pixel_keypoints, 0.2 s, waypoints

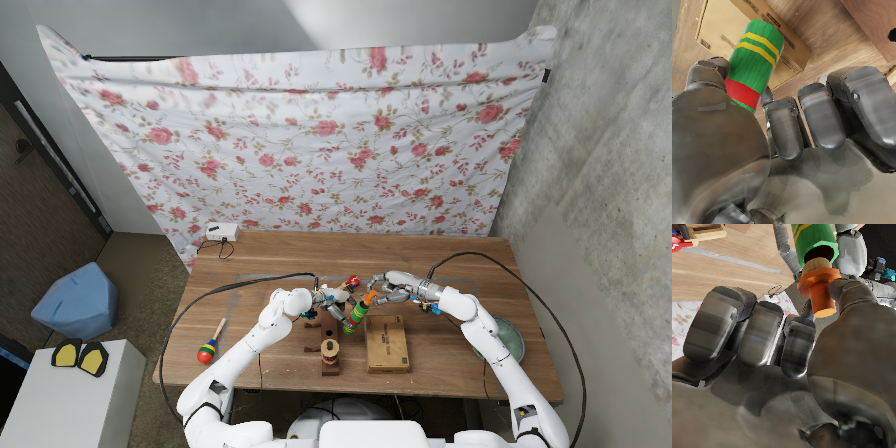R 112 229 1134, -75 58 32, 23 69 -69, 17, tips -54 -149 232, -53 -175 233, -29 -144 135, -8 -146 131, 11 -151 124. L 55 332 1213, 34 87 34, 24 -43 87, 34, tips -68 146 223, -72 195 225, -32 151 125, -12 153 123, 9 160 116. Camera 1332, 0 -67 -75

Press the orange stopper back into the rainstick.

R564578500533605494535612504m500500500 L504603500517643488516649512t500499500i500500500
